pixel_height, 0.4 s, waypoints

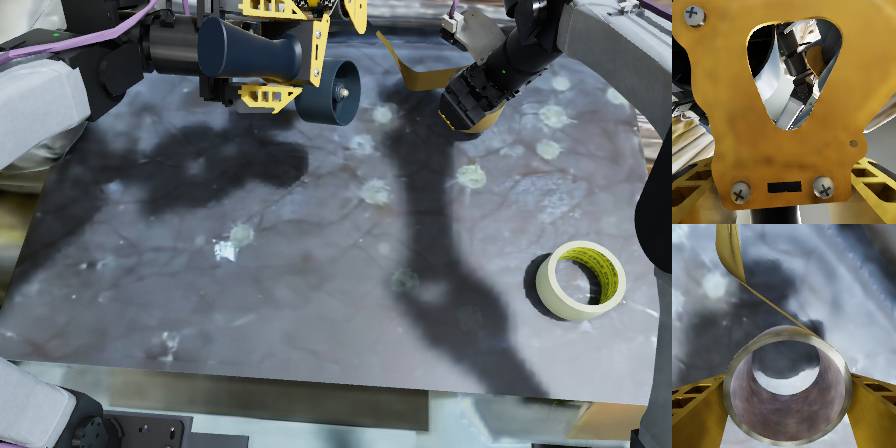R 174 598 460, -21 94 27, 76 -2 65, 88. L -63 387 355, 99 11 -4, 10 -67 73, 60. Camera 663, -5 92 40, 100 5 0

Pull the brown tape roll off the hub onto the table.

R473115034490498496497 L293054276500500500461
